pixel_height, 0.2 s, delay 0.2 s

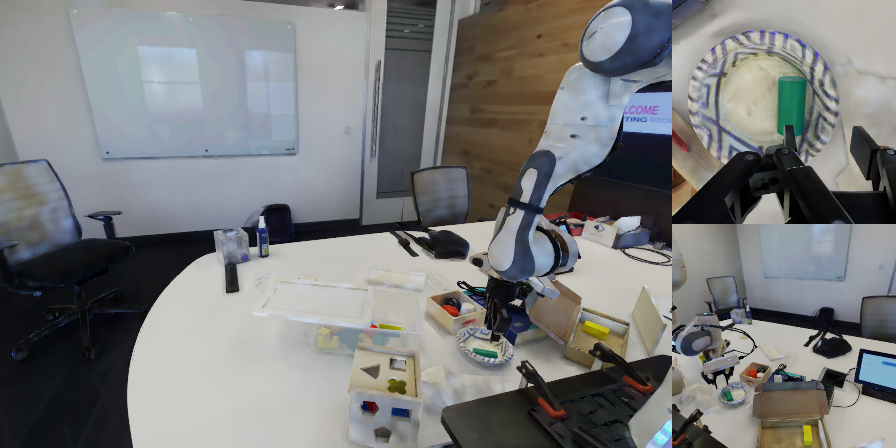R 426 558 708, 1 100 -2, -22 -2 -97, 44. Camera 670, 1 35 94, 100 -2 0

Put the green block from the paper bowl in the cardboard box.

R489329105502501500499
